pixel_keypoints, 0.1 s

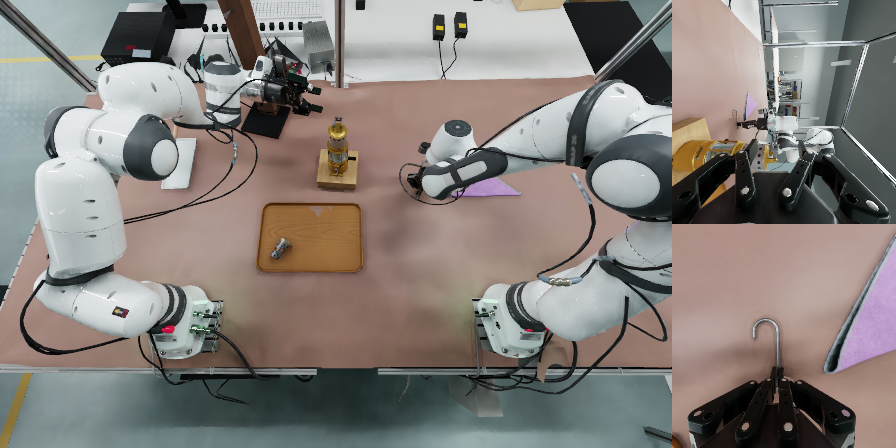R 321 -124 1024, 1 38 93, 96 27 -12, 5. L -52 -388 837, 96 26 -10, 0 -35 -94, 68. Camera 935, -1 -35 -94

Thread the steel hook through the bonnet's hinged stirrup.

R592427500581452499585452501 L448301490483294481485332493
